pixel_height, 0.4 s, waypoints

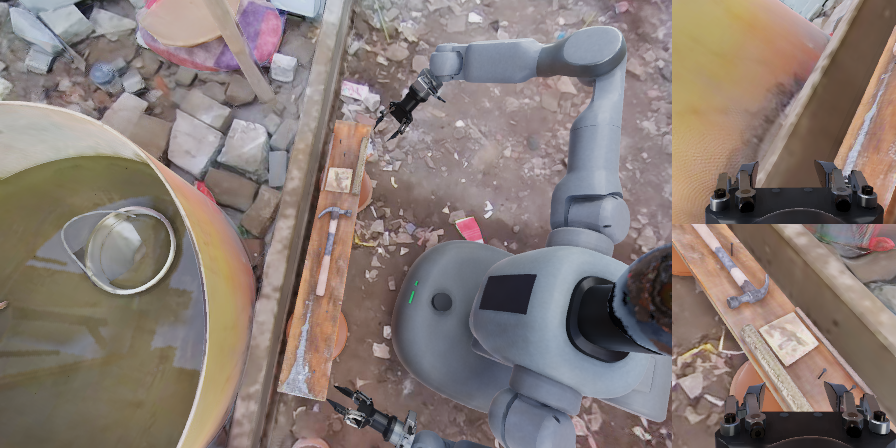R 153 1038 589, -55 76 -34, -70 -20 68, 59. L -8 1096 -236, -88 15 45, 36 82 45, 56. Camera 1422, 0 97 25, 100 0 0

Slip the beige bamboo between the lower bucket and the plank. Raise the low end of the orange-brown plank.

R370131321520456472499 L339394212465497530499
